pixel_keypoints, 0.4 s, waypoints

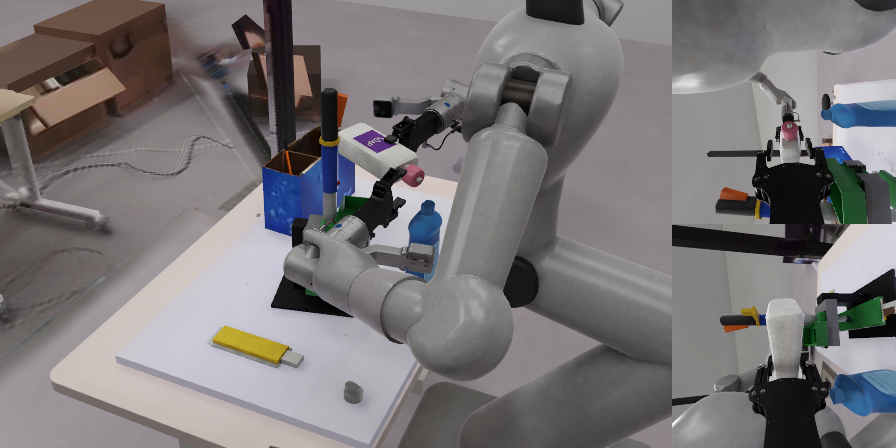R 108 -142 1435, -65 48 -59, 1 78 63, 48. L 110 -62 1329, 57 -53 63, 2 77 63, 59. Camera 935, 0 -84 -54

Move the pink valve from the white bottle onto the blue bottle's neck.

R590351500556381509555396490 L532495510567471510568414508
